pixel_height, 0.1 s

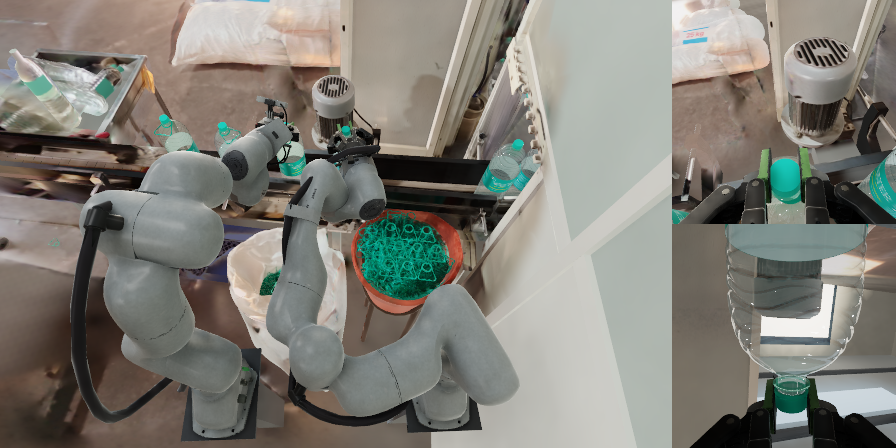R 17 840 823, -18 19 97, -97 10 -20, 28. L -162 852 850, 24 47 85, 96 0 -27, 26. Camera 1182, -1 86 50, 100 1 0

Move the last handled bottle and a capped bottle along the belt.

R346135323496501504472 L286132316497500500474
